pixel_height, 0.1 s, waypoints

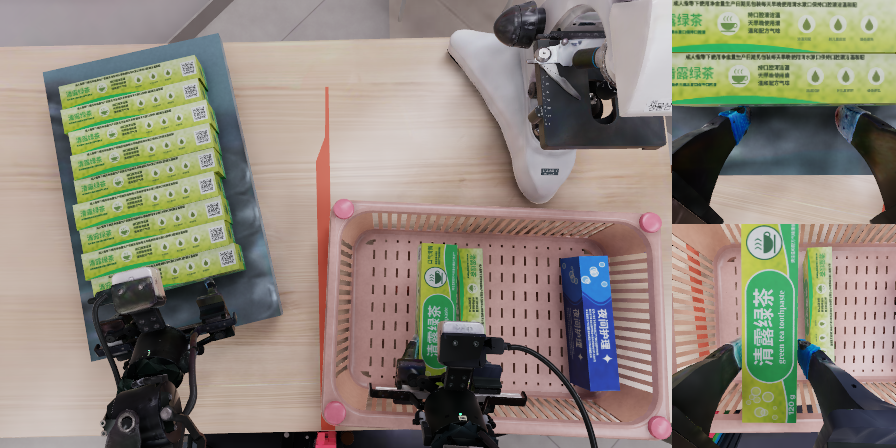R 126 600 -70, 3 85 52, 100 -1 -5, 41. L -207 628 -7, -14 79 59, 97 -1 24, 79. Camera 714, 0 99 13, 100 0 0

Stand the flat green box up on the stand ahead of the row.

R442344146504499500459 L172293096504499503501
